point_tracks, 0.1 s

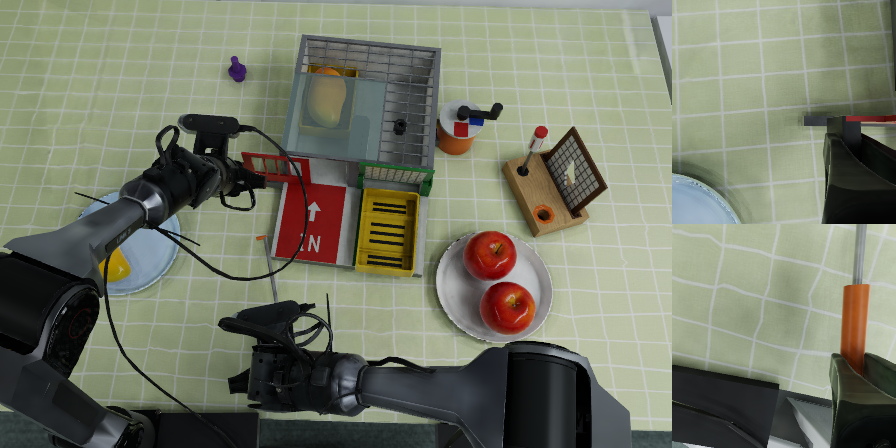R -68 210 771, -4 24 97, 98 -19 9, 16. L -173 -77 886, 5 -9 99, 99 12 -4, 12. Camera 850, 0 -38 -92
0: (283.9, 373.6, 0.654)
1: (276.2, 374.3, 0.769)
2: (300.8, 368.9, 0.772)
10: (209.3, 176.9, 0.766)
11: (239.9, 177.9, 0.885)
12: (220.6, 175.7, 0.886)

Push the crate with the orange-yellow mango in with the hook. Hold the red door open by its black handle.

0: (282.5, 389.2, 0.661)
1: (280.5, 386.5, 0.777)
2: (294.0, 382.7, 0.779)
10: (230.4, 179.1, 0.764)
11: (254.8, 179.6, 0.883)
12: (242.7, 178.2, 0.883)
